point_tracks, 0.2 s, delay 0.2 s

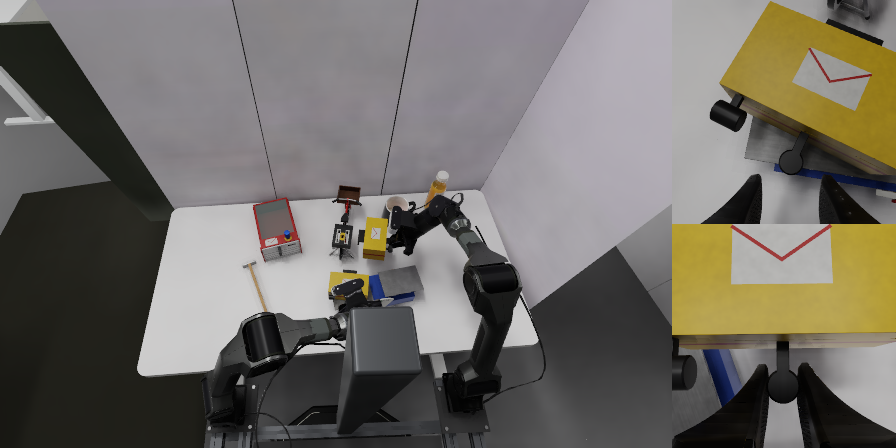R 179 55 1077, -50 44 75, 15 -81 57, 16. L 40 238 1000, -18 6 98, 94 -29 19, 31. Camera 1072, 0 -55 -84
0: (419.8, 224.8, 0.988)
1: (393.4, 246.6, 1.067)
2: (394.0, 237.0, 1.088)
10: (360.4, 314.8, 0.882)
11: (358.3, 303.7, 1.005)
12: (341.7, 309.6, 0.995)

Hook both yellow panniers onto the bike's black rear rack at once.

0: (413.8, 220.2, 0.984)
1: (386.8, 238.9, 1.068)
2: (387.1, 233.4, 1.079)
10: (360.4, 314.9, 0.882)
11: (358.3, 303.8, 1.005)
12: (341.6, 309.8, 0.995)
